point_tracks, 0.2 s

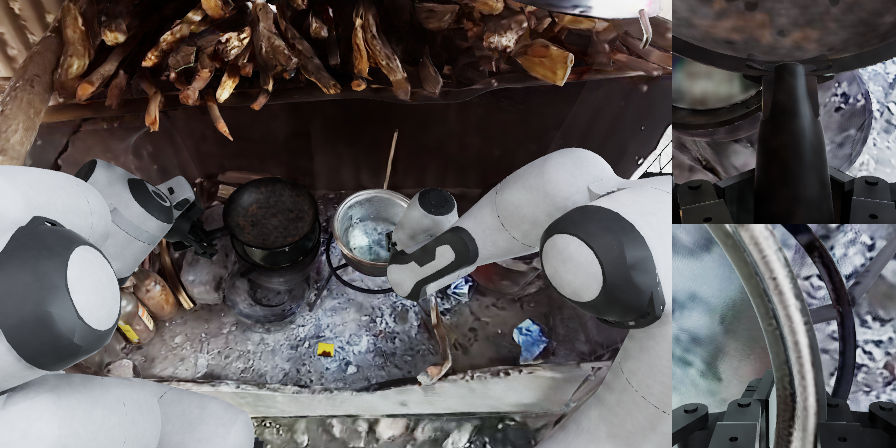R 151 104 1048, -11 45 89, 42 83 -37, 9. L -289 44 945, 40 38 83, 52 66 -55, 0. Camera 1099, 0 -64 -76
0: (406.8, 245.6, 0.941)
1: (391.8, 259.3, 1.053)
2: (397.2, 269.0, 1.042)
10: (174.2, 223.5, 0.845)
11: (213.5, 246.0, 0.939)
12: (210.4, 240.1, 0.950)

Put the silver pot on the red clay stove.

0: (408.9, 239.6, 0.927)
1: (394.2, 255.6, 1.037)
2: (397.9, 262.4, 1.030)
10: (174.2, 223.5, 0.844)
11: (213.5, 246.0, 0.939)
12: (210.5, 240.1, 0.950)
